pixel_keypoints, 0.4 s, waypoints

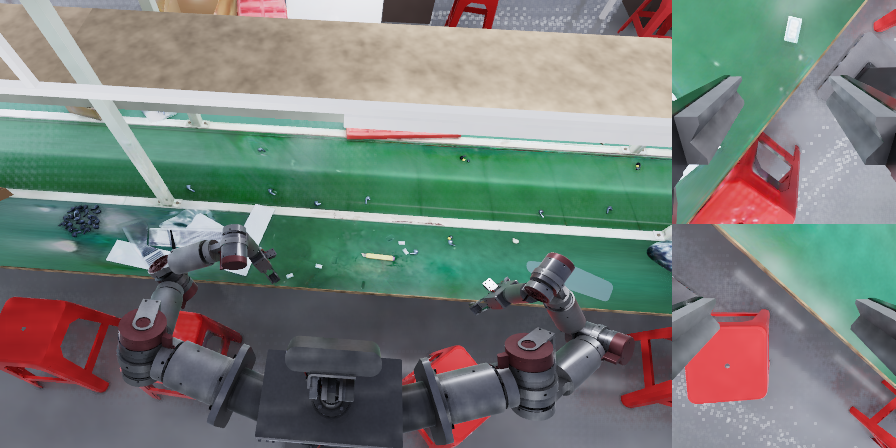R 471 235 1274, -2 21 98, 81 -57 14, 83. L -224 167 1379, 14 42 90, 56 71 -42, 56. Camera 1375, 1 -49 -87

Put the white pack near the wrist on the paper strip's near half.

R661606500633623500657594500 L448553523461582522455558520
